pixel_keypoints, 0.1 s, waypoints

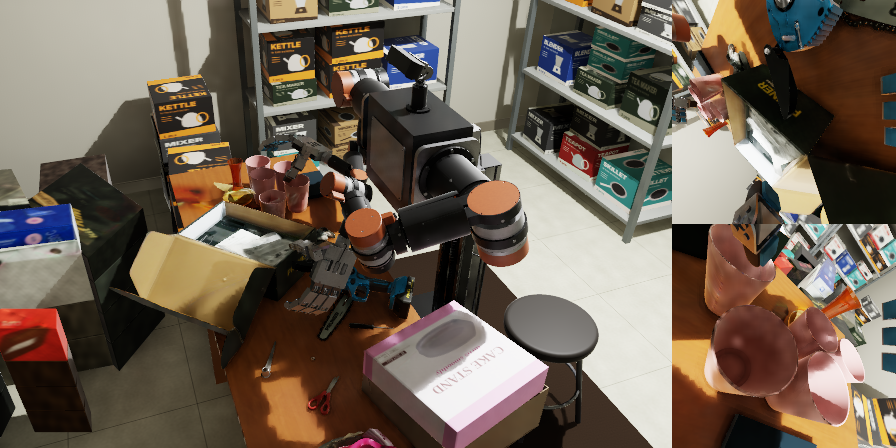R -191 -195 2288, -50 81 31, 36 53 -77, 142, tips -102 -34 149, -164 -200 127, -135 -219 125, -105 -237 123. L -106 115 1832, -47 -22 85, 14 94 31, 144, tips -105 36 147, -157 205 127, -126 220 127, -95 235 126. Camera 1305, 0 -83 -56

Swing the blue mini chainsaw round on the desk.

L479573495474608494470521513t500500500i500500500m499501499r500499500
